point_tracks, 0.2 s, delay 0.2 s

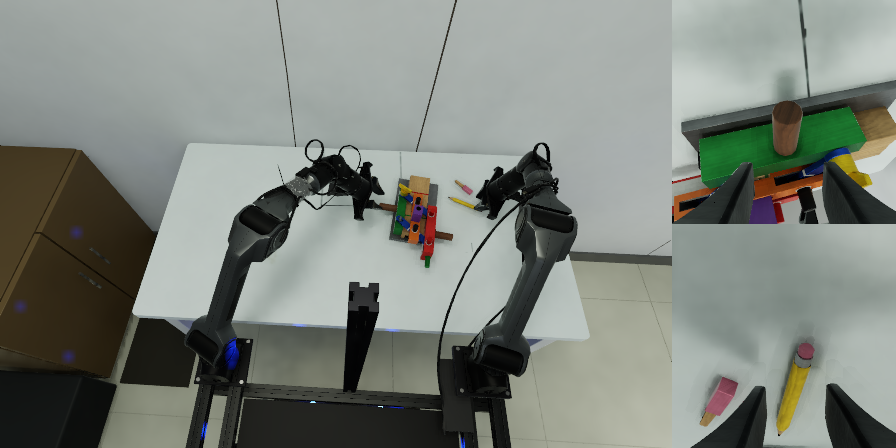R 428 -64 1156, -27 33 91, -28 87 -40, 34. L 119 -68 1102, 64 30 70, 17 -95 25, 39. Camera 1016, -1 -49 -87
0: (507.5, 185.4, 1.047)
1: (481.7, 194.7, 1.167)
2: (479.3, 210.1, 1.145)
10: (351.8, 184.0, 1.017)
11: (379.5, 190.3, 1.109)
12: (376.4, 209.8, 1.094)

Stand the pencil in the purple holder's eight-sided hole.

0: (510.3, 185.0, 1.044)
1: (484.7, 195.3, 1.163)
2: (479.3, 208.7, 1.140)
10: (351.9, 184.1, 1.018)
11: (379.6, 190.2, 1.109)
12: (376.5, 210.0, 1.094)
